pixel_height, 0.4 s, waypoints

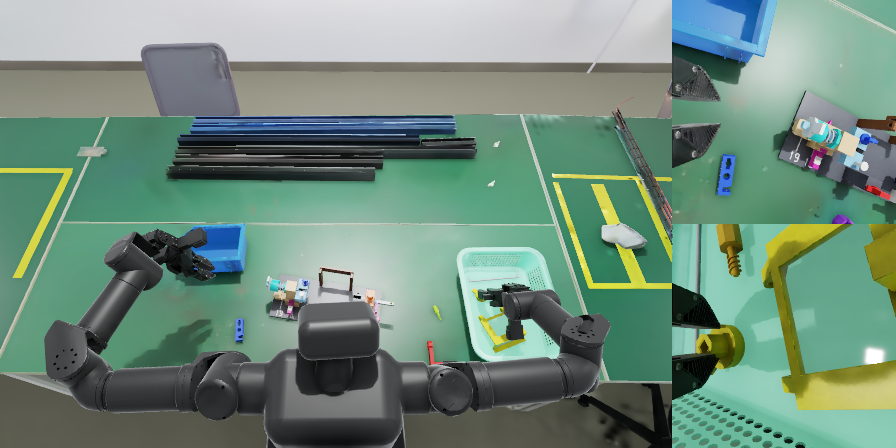R 516 1342 564, -6 87 49, -99 0 -11, 24. L -404 1151 556, 41 91 9, 24 -1 -97, 22. Camera 1384, 0 84 54, 100 1 0

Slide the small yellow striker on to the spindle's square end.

R488281142498505510476 L210272233500500500501
